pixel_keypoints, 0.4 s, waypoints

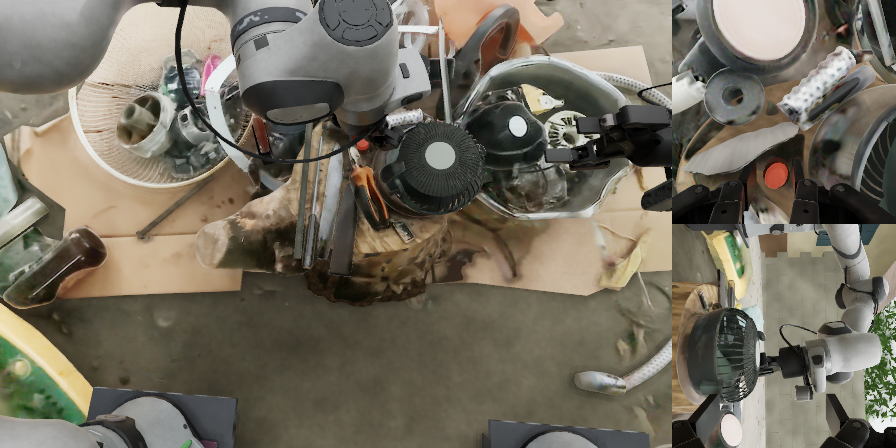R 318 -116 611, -100 2 2, -2 -28 -96, 88. L 48 -147 746, 9 14 99, 87 48 -15, 33. Camera 710, -3 -27 -96

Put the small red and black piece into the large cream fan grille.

R807376500705403503743349496 L526334504541386504517368503
